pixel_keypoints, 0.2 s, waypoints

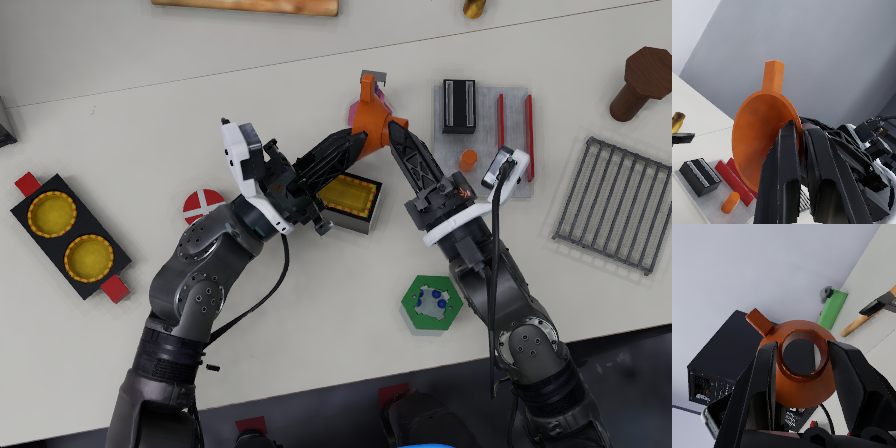R 62 -86 816, -50 -85 16, 24 4 97, 29. L 18 -80 800, 78 -61 -11, 33 56 -76, 5. Camera 958, 0 -27 -96

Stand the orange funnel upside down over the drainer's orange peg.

R629525500560362508567370493 L422490500528391491511357509
